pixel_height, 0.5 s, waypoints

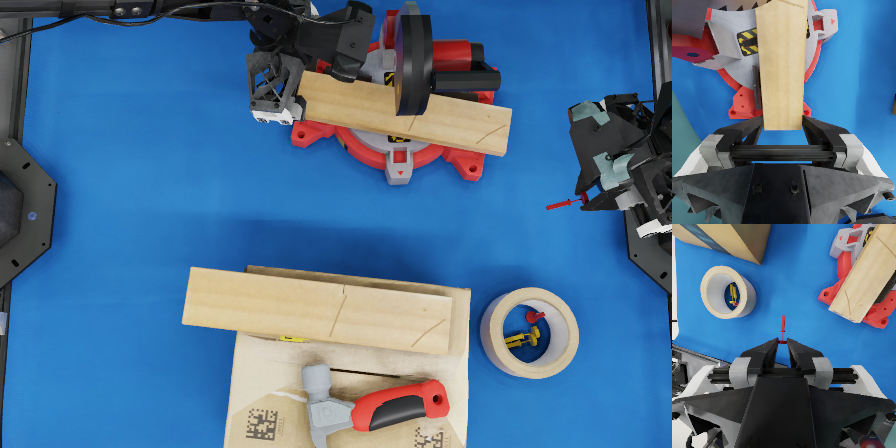R 303 673 191, -26 95 -16, -25 9 96, 13. L -37 726 346, 27 96 -6, -21 0 -98, 60. Camera 784, 1 97 23, 100 -1 0

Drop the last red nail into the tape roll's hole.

R583239123509471491487 L304091058500499500485
